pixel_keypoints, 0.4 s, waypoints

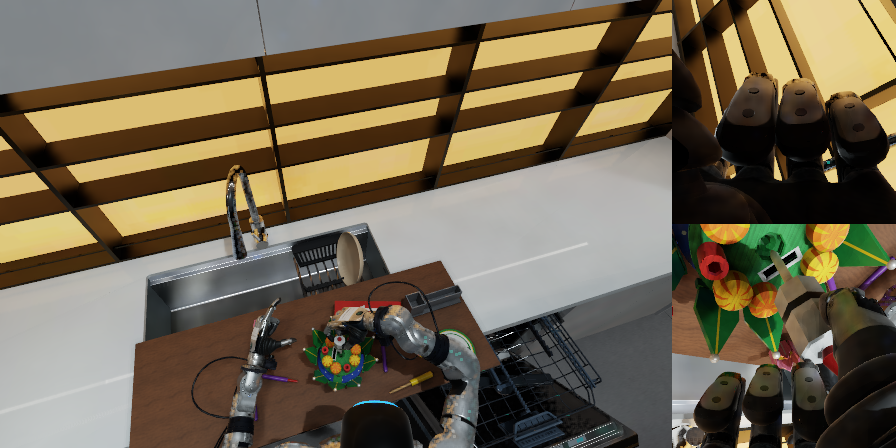R 7 288 845, -31 89 33, 83 42 -36, 24, tips 13 -87 144, 10 -122 142, 12 -90 92, 28 -90 92, 44 -95 87. L -133 261 934, 88 -25 40, -30 -95 5, 91, tips -19 57 138, -21 174 125, 0 97 84, 14 99 85, 28 102 82. Camera 1038, -1 -63 -78

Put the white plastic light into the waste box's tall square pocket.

R524600460502659457509666467i500500500 L407671500
